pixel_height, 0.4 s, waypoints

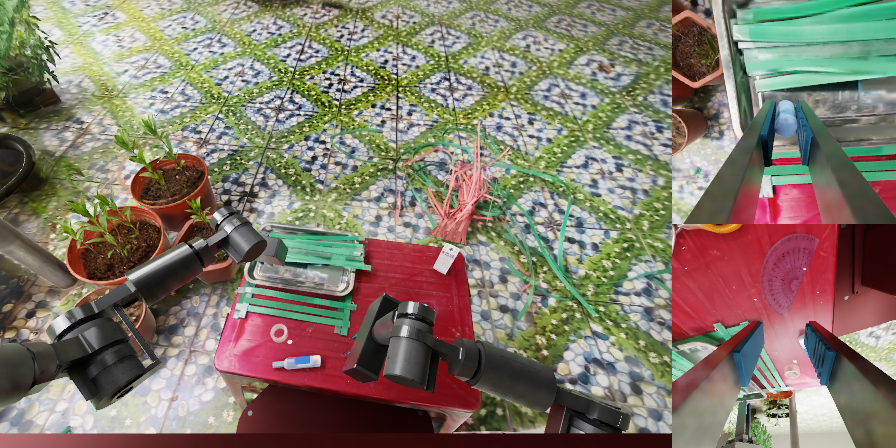R 41 722 194, -24 96 11, -42 0 -91, 37. L -186 752 429, 5 96 27, 98 0 -21, 17. Base. Camera 815, 0 81 59, 100 0 0

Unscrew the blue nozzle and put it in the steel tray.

R354348093500500500499 L268261057500500499495 B500500500
